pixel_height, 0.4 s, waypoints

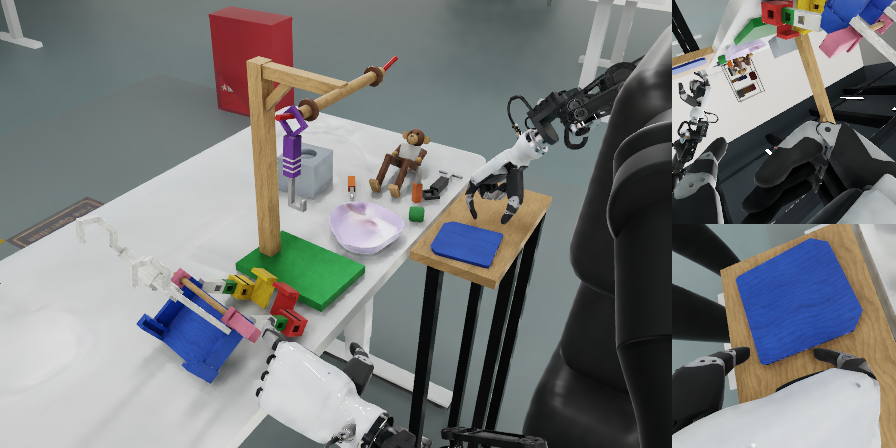R 302 650 1020, -19 82 -54, -68 29 68, 56, tips -3 91 204, -5 170 212, -16 119 142, -33 122 143, -50 129 144. L -26 525 552, 1 3 100, -93 -36 2, 98, tips 38 72 198, 42 190 206, 41 120 137, 59 123 134, 77 131 132. Camera 686, 1 55 84, 100 -1 0

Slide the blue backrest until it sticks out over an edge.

R487222022500500500496t500500500i500500500
